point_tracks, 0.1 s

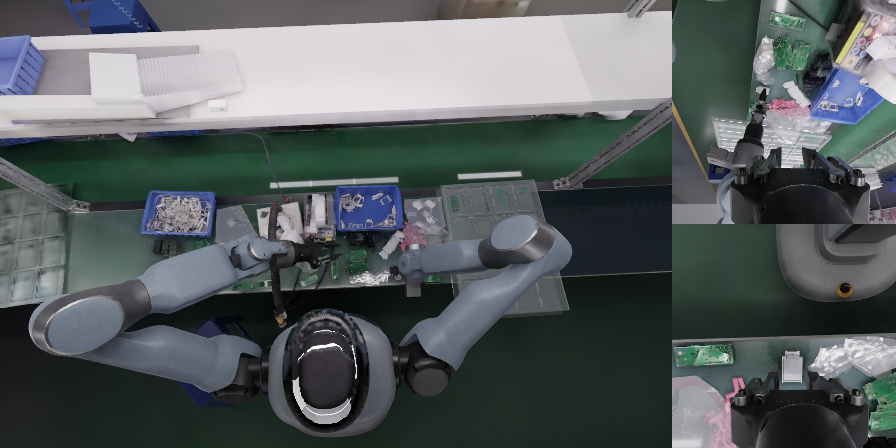R 233 181 1272, 0 21 98, -100 2 0, 31. L 12 78 1015, 74 0 67, -27 -91 30, 27. Camera 1287, 0 -31 -95
0: (404.7, 269.9, 1.155)
1: (405.3, 272.3, 1.272)
2: (391.6, 272.6, 1.272)
10: (308.1, 252.3, 0.934)
11: (337.9, 242.8, 1.022)
12: (342.2, 257.5, 1.008)

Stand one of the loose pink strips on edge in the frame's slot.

0: (410.1, 267.0, 1.146)
1: (409.1, 269.5, 1.264)
2: (397.0, 270.3, 1.263)
10: (308.1, 252.3, 0.934)
11: (337.9, 242.8, 1.022)
12: (342.3, 257.5, 1.008)
